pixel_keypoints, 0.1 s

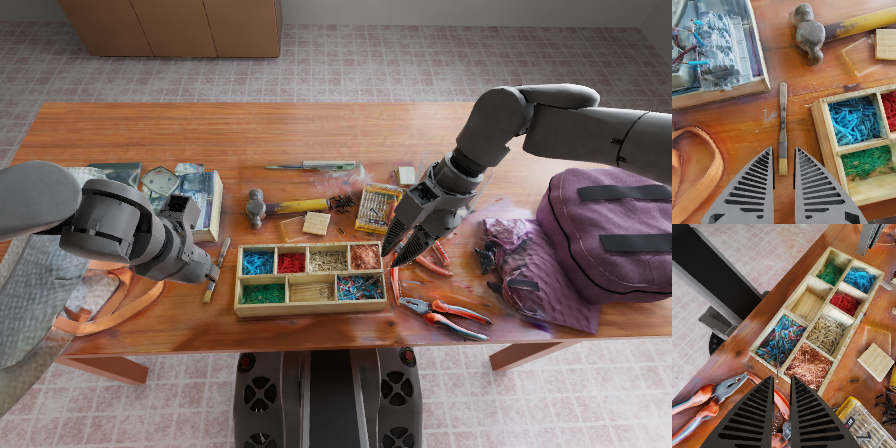R 112 65 717, -36 65 67, -59 -72 37, 21. L -264 105 729, -1 33 94, 99 15 -4, 27. Camera 742, 3 -52 -85

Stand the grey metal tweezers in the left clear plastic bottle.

R586489504562563498547537501 L347557500381580500360574500
